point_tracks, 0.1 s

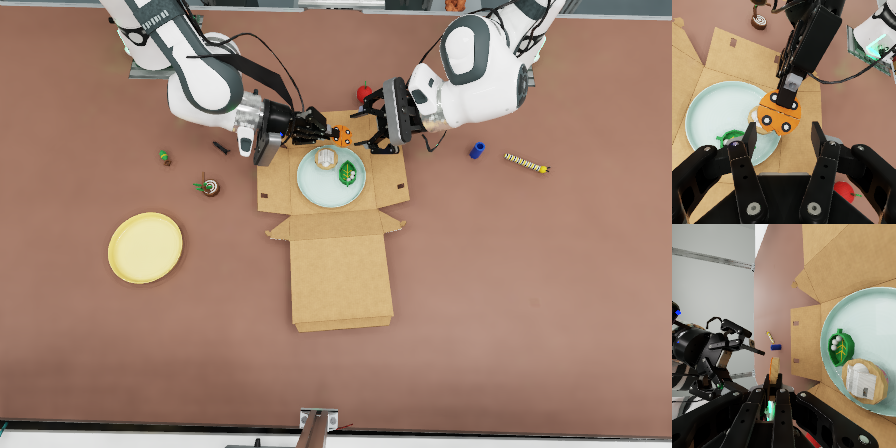R -6 -210 875, 92 14 37, -40 28 87, 10. L 48 -215 857, -76 5 64, -15 -98 -10, 60. Camera 927, 0 -32 -95
0: (283.8, 122.1, 0.831)
1: (336.0, 131.3, 0.862)
2: (330.9, 137.7, 0.888)
10: (402.9, 117.9, 0.779)
11: (354.5, 112.5, 0.853)
12: (359.4, 147.6, 0.860)

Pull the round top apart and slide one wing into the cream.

0: (271.0, 128.4, 0.862)
1: (323.0, 133.0, 0.874)
2: (321.6, 137.5, 0.892)
10: (402.9, 127.6, 0.799)
11: (351.8, 116.1, 0.851)
12: (356.4, 148.1, 0.876)
